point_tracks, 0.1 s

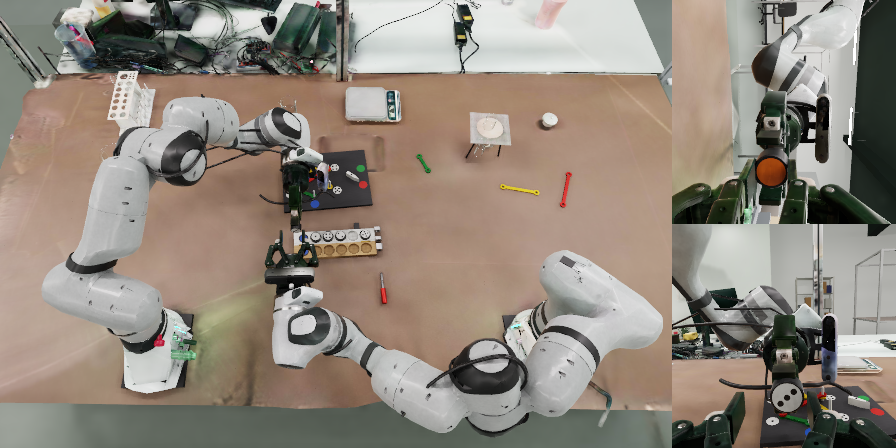R -118 28 1238, -3 -89 46, 100 -3 1, 56. L -112 0 1248, 2 89 -45, 0 -45 -89, 29. Camera 1286, 0 -45 -89
0: (292.1, 275.8, 1.184)
1: (278.5, 234.7, 1.238)
2: (306.5, 233.9, 1.239)
10: (295.9, 186.6, 1.302)
11: (294.5, 219.9, 1.226)
12: (295.9, 227.9, 1.270)

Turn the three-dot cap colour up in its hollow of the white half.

0: (293.0, 275.0, 1.186)
1: (279.7, 233.8, 1.240)
2: (307.5, 233.0, 1.240)
10: (294.6, 187.1, 1.303)
11: (293.6, 222.9, 1.240)
12: (294.1, 226.1, 1.258)
